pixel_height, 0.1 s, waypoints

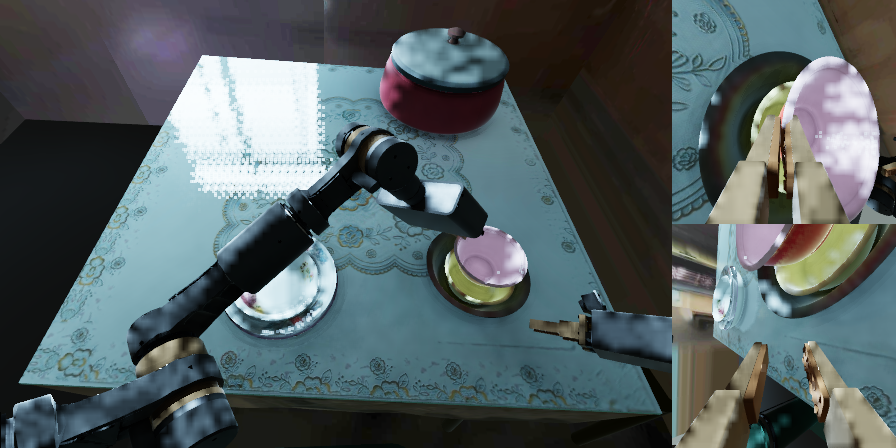R 306 455 148, -73 58 37, 65 76 9, 20. L 224 456 311, 70 72 3, 59 -55 -59, 1. Base. Head -2 54. Camera 557, 2 81 58, 100 -2 0

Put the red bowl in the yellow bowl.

R542327102500500500499 L461239091500503500499 B500500500 E500500
